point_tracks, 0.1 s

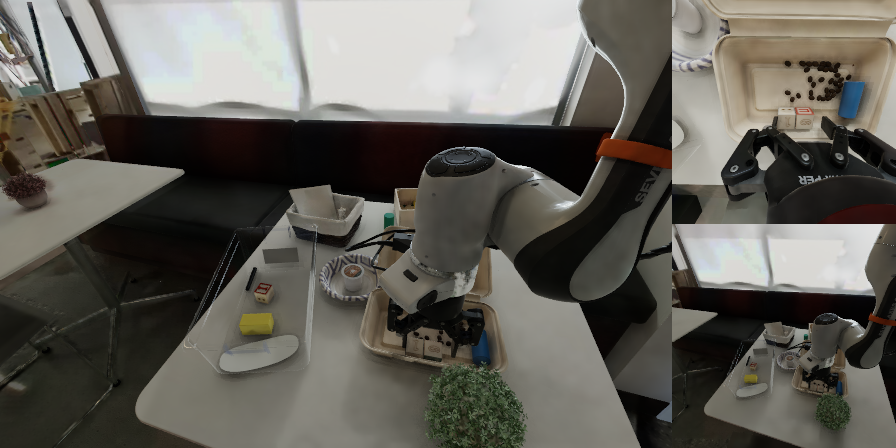R 159 212 529, 7 82 57, 96 10 -25, 76. Camera 518, -7 -83 -56
0: (436.7, 299.6, 0.461)
1: (400.1, 341.8, 0.541)
2: (458.0, 352.7, 0.517)

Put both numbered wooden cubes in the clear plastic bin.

0: (430.4, 306.0, 0.474)
1: (395.4, 346.9, 0.553)
2: (452.2, 357.8, 0.529)
